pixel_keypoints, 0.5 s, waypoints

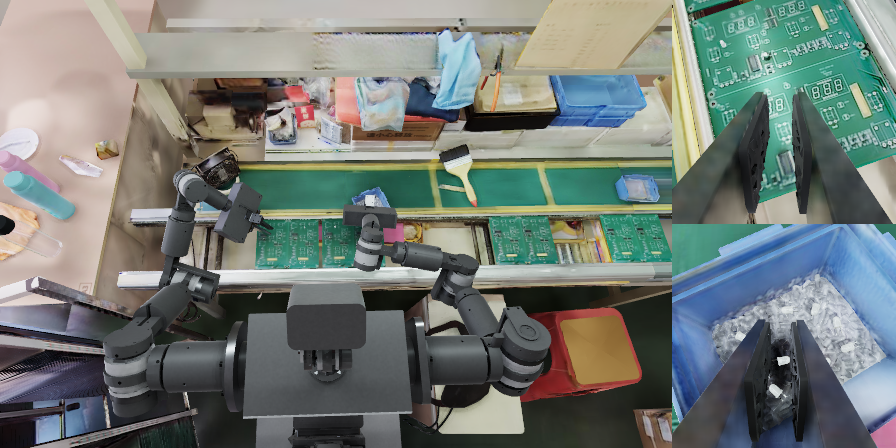R 104 -55 1266, 4 -27 96, 100 7 -2, 9. L -215 18 1203, 58 43 69, -30 90 -32, 11. Camera 1302, 2 -37 -93

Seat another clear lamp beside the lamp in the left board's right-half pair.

R531478449527467455531474457 L403483500431513501432504499
